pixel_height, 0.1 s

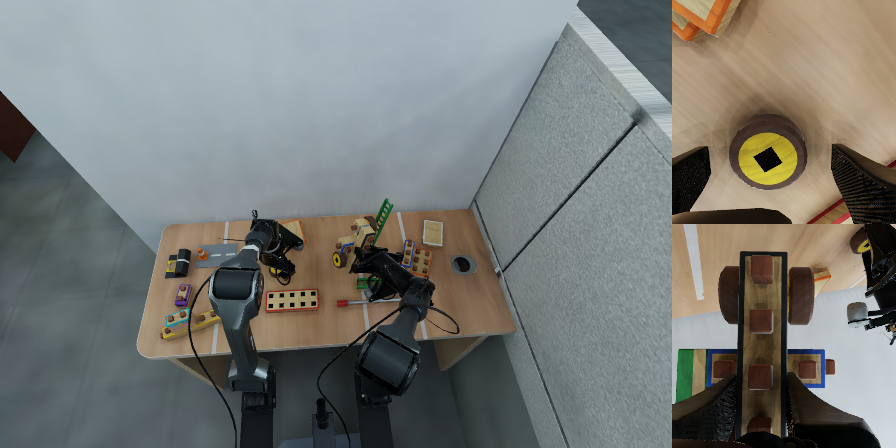R 79 855 486, -54 41 74, -84 -35 -41, 31. L -184 1003 505, 0 100 -2, 78 -1 -62, 87. Camera 1026, 0 83 56, 100 0 0

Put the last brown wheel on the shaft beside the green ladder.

R363251170500500500469 L276269022500500500502
